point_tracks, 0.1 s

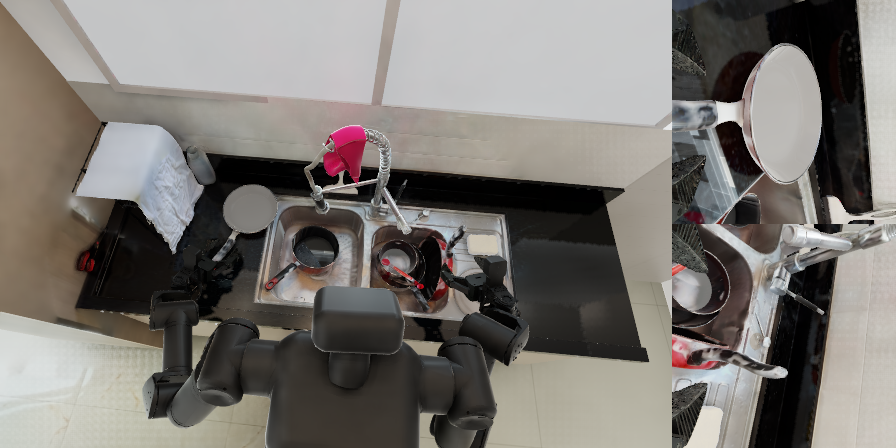R 370 104 1127, -18 -48 86, 98 -16 12, 95. L -384 70 1323, 39 -53 75, 89 42 -17, 72. Camera 1258, 2 -41 -91
0: (476.7, 282.0, 1.024)
1: (439.0, 261.1, 1.120)
2: (474.2, 254.8, 1.134)
10: (207.3, 264.0, 1.233)
11: (240.0, 249.0, 1.315)
12: (218.5, 238.1, 1.331)

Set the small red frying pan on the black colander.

10: (208.0, 263.9, 1.236)
11: (235.6, 246.2, 1.322)
12: (223.5, 240.2, 1.330)
